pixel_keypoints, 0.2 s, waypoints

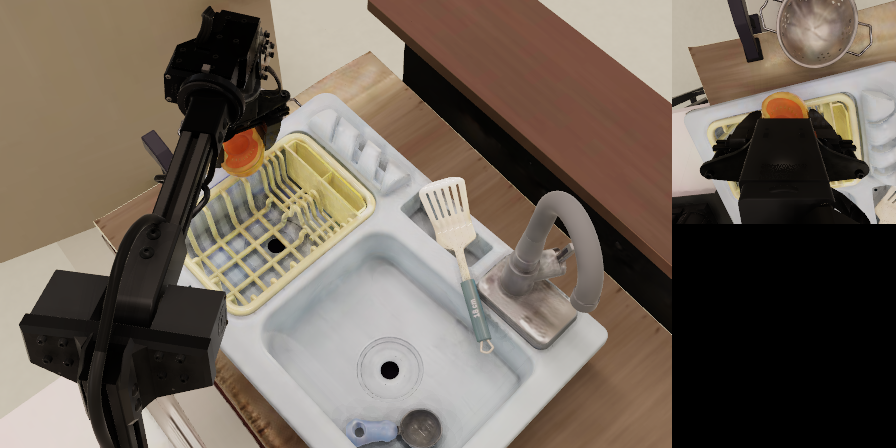R -94 -78 740, -10 43 90, 88 -38 28, 45. Camera 746, 0 -48 -88

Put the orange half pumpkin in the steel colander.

R401252503393369512413359495
